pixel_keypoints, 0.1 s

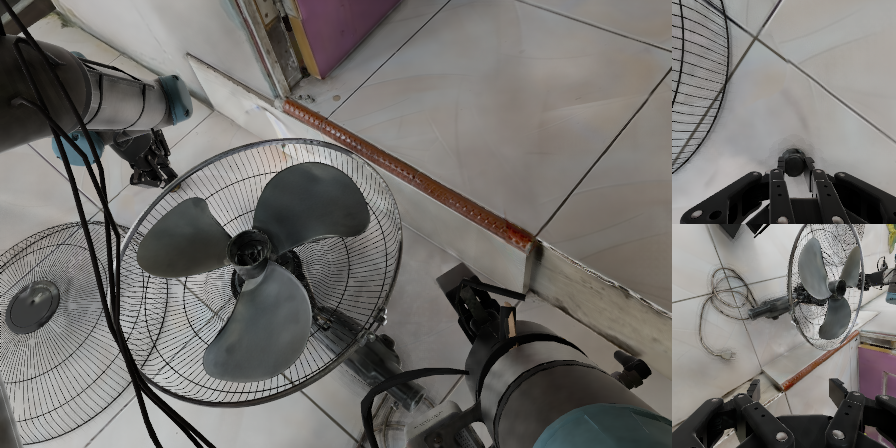R 137 96 516, 7 -7 100, -55 -84 -2, 83. L -348 -92 1177, 30 52 80, 12 -85 51, 27. Camera 873, -21 -53 -82

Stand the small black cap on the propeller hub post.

R682721500680731500617584500 L288359428326413429324425440
